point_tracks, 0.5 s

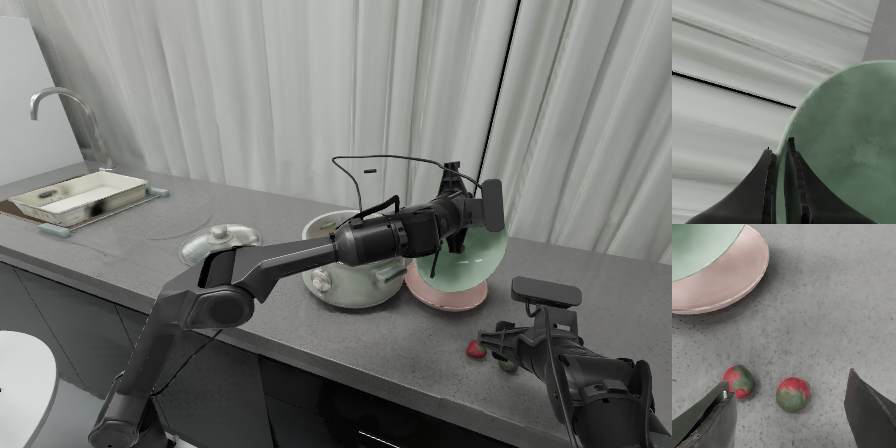R 287 174 493, 27 14 95, 95 15 -28, 56. L 239 -40 588, 63 -24 74, 12 97 21, 6. Camera 517, 0 -87 -49
0: (554.5, 359.2, 0.378)
1: (497.6, 332.4, 0.504)
2: (553.0, 344.8, 0.482)
10: (442.2, 216.4, 0.499)
11: (467.7, 209.0, 0.591)
12: (467.2, 194.7, 0.585)

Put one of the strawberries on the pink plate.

0: (518.5, 344.4, 0.425)
1: (473.8, 336.9, 0.546)
2: (519.5, 348.0, 0.526)
10: (420.6, 189.7, 0.518)
11: (448.3, 185.4, 0.609)
12: (444.6, 175.5, 0.609)
